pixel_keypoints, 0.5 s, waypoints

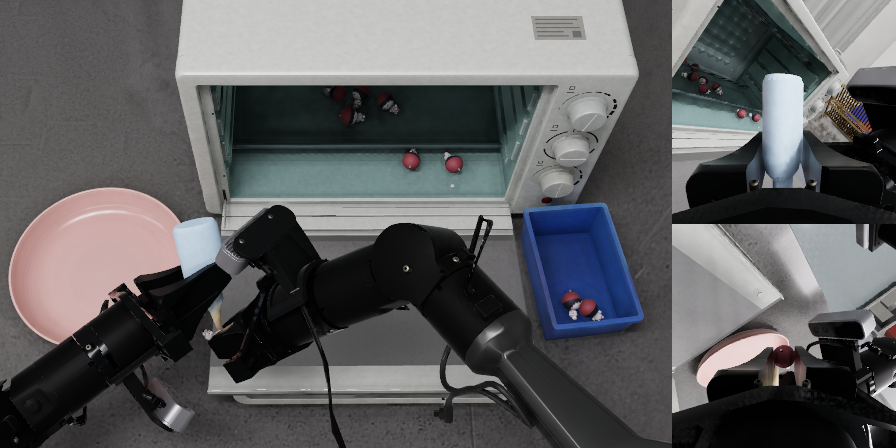R -97 105 809, -73 34 60, -42 46 -78, 18. L -117 46 804, 76 -57 32, 50 19 -84, 26. Camera 894, 1 -48 -87

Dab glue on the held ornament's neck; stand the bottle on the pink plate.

R490609497405647494386676500 L267646473387533471371518468
